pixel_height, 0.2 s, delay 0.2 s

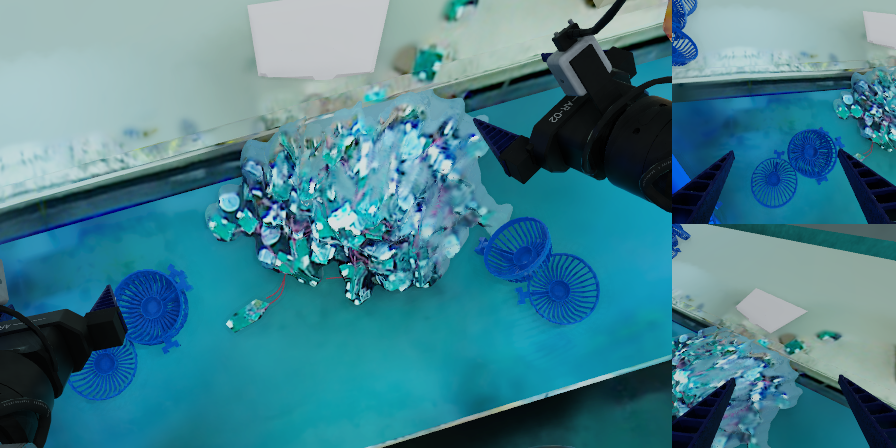R 188 832 318, -57 59 57, 72 2 70, 103. L -282 846 97, -2 78 62, 98 -12 18, 103. Camera 1024, 0 98 20, 100 0 0

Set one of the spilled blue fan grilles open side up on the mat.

R567183171459451445500 L124330116474505490500
